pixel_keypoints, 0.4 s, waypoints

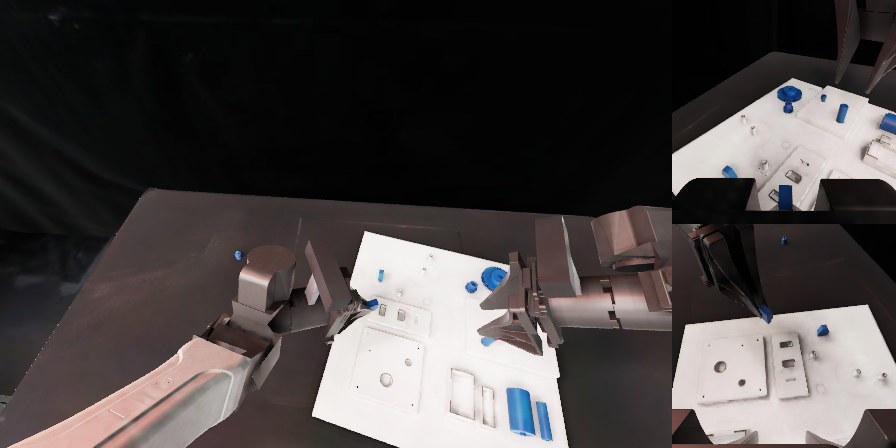R 227 143 430, -72 19 67, 39 -69 61, 41. L 47 144 489, 89 -5 45, 34 72 -60, 9. Camera 550, 2 -63 -78

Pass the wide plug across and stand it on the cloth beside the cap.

R765665467653660514664616495 L424639500496618512491604500
